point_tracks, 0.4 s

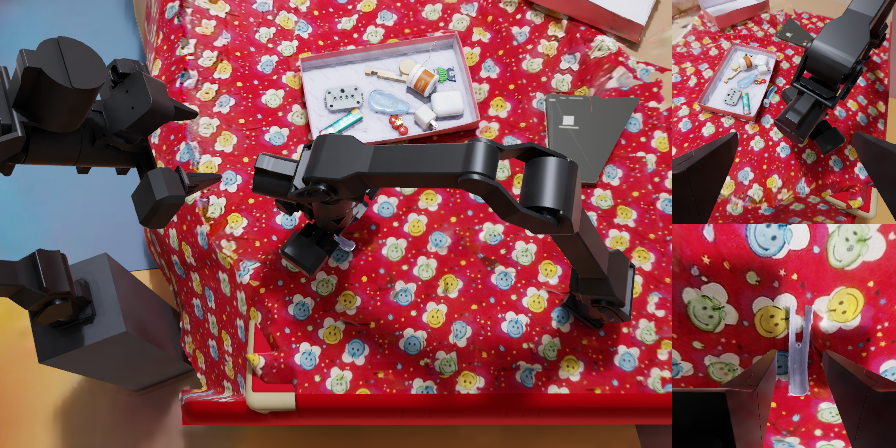R -1 14 953, 2 34 94, 60 -76 26, 34. L -157 -89 687, 71 -3 70, 38 86 -35, 86. Camera 934, -2 -35 -94
0: (333.2, 205.0, 0.840)
1: (325.1, 245.9, 0.946)
2: (345.2, 220.2, 0.960)
10: (94.9, 139.3, 0.603)
11: (213.2, 184.6, 0.668)
12: (185.5, 109.7, 0.705)

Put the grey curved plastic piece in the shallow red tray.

0: (333.0, 210.0, 0.855)
1: (325.1, 249.7, 0.961)
2: (344.9, 224.4, 0.975)
10: (94.8, 139.3, 0.603)
11: (213.1, 184.7, 0.668)
12: (185.5, 109.7, 0.705)
